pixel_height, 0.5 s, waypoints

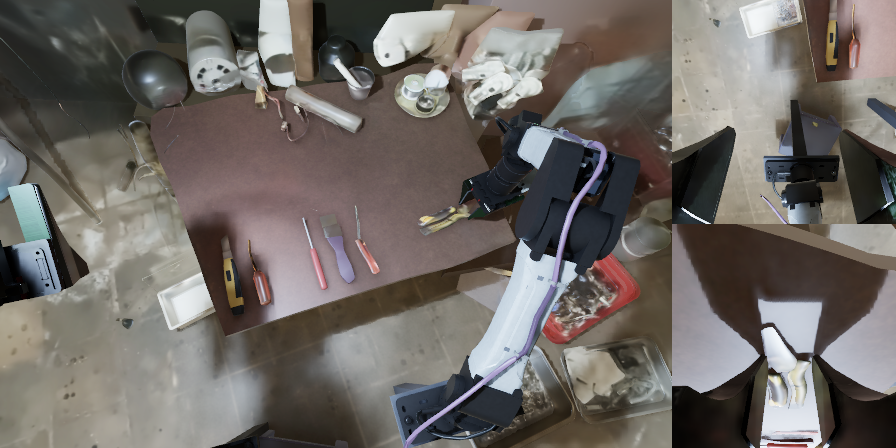R 311 788 363, -1 100 0, 39 0 -92, 36. L -326 394 103, -9 88 47, 98 -1 22, 87. Camera 800, 0 93 38, 100 0 0

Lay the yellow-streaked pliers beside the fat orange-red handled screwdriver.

R477199059500501500464 L035274406500500500501
